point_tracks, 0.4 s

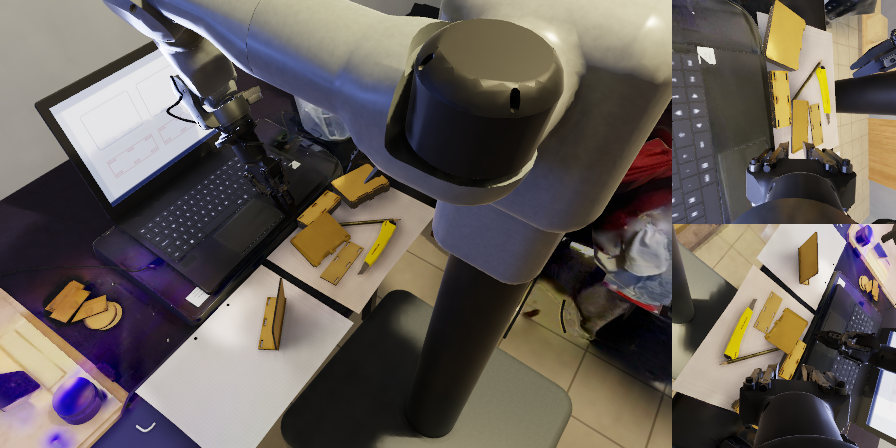R 43 -93 918, -52 61 60, -85 -43 -30, 40. L -86 -20 938, 49 80 34, 59 -1 -81, 24. Camera 763, 0 -66 -75
0: (397.1, 127.3, 0.846)
1: (372.3, 181.3, 0.927)
2: (345.3, 166.5, 0.909)
10: (256.8, 160.6, 0.897)
11: (297.1, 213.3, 0.920)
12: (285.3, 213.9, 0.956)

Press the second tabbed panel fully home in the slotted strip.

0: (397.4, 127.6, 0.846)
1: (372.6, 181.5, 0.927)
2: (345.9, 167.0, 0.909)
10: (261.8, 161.1, 0.904)
11: (300.0, 214.9, 0.925)
12: (288.5, 214.8, 0.962)
